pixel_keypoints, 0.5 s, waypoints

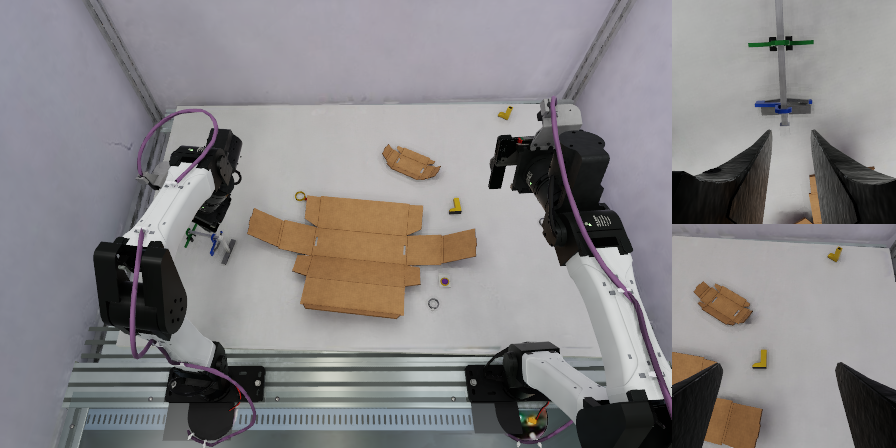R 331 -118 808, -3 -64 77, 100 -6 -2, 85. L -275 -5 955, -50 28 82, 28 -84 46, 29. Camera 946, -4 -50 -87

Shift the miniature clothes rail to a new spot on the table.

R706462500652407500709401500 L391473498382487502372519498
